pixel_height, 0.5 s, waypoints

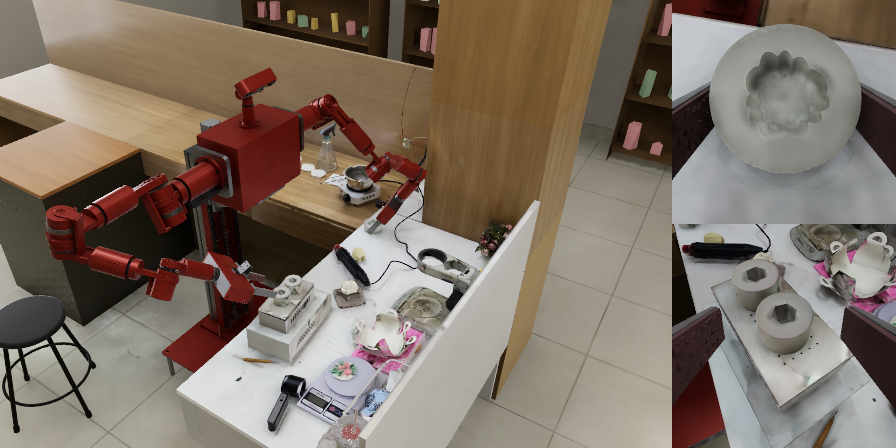R -194 1077 1271, 69 59 42, 51 1 -86, 70. L 145 1279 1863, -48 85 22, 41 0 91, 72. Camera 1299, 0 56 83, 100 0 0

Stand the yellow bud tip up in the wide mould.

R266286222499500500501 L374225020500500500516
